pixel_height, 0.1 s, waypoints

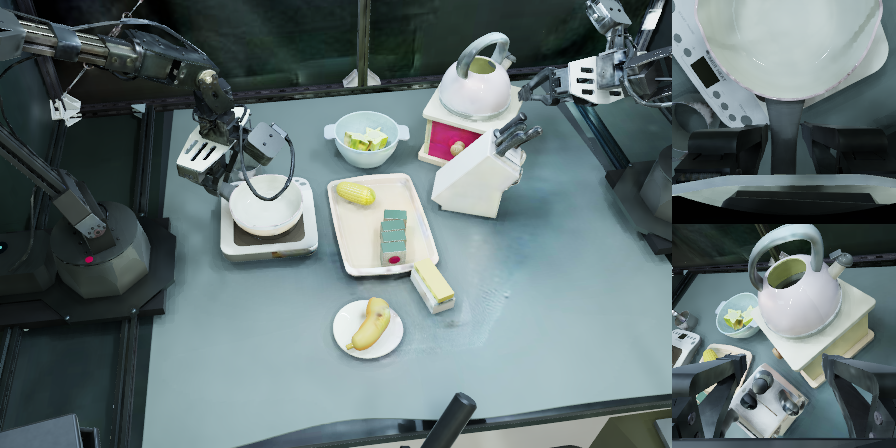R 316 589 821, -59 57 57, 80 37 46, 62. L -185 707 745, 0 100 1, -38 1 -92, 26. Camera 786, 0 73 68, 100 0 0

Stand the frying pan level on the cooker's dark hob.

R538095198500500500500 L220186074500498500474
